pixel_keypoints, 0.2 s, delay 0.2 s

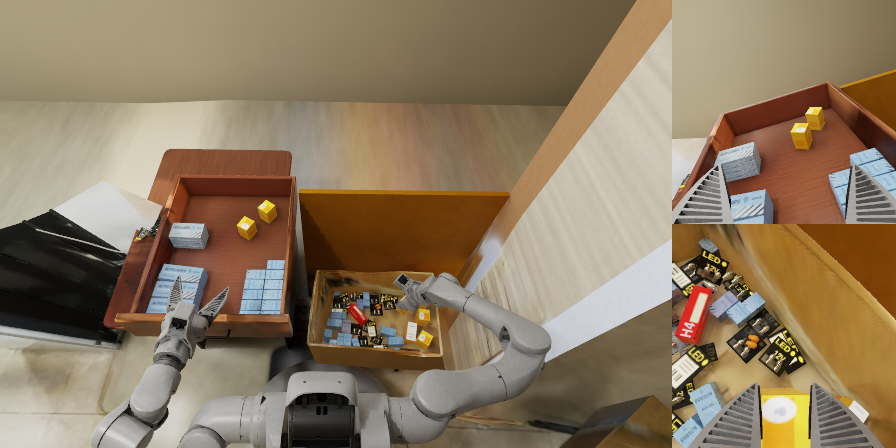R 266 307 1450, -13 29 95, 67 -68 30, 48. L -361 168 980, 0 -55 84, 95 25 17, 119. Camera 1136, 2 -57 -82

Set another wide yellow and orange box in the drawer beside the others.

R564584440548600443556584443
